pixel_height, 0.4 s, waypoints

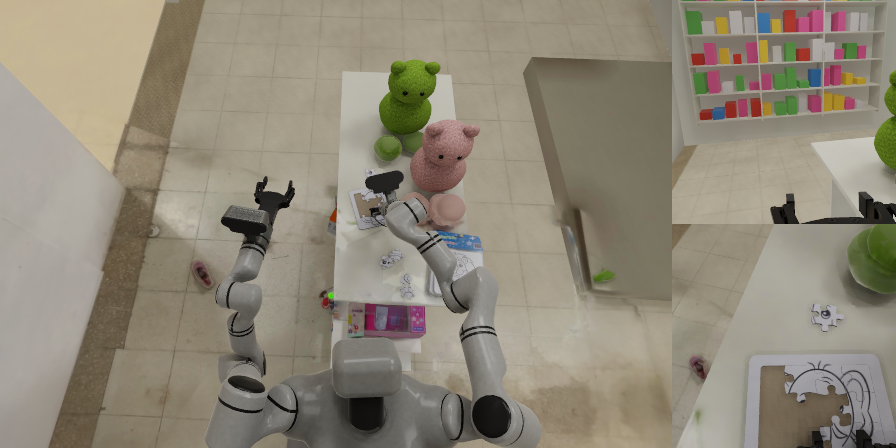R 139 1100 533, -7 88 47, 97 -5 24, 33. L -152 909 512, 17 26 95, 98 2 -18, 62. Camera 1119, 0 92 40, 100 0 0

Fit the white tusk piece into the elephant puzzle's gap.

R385211045500500500499
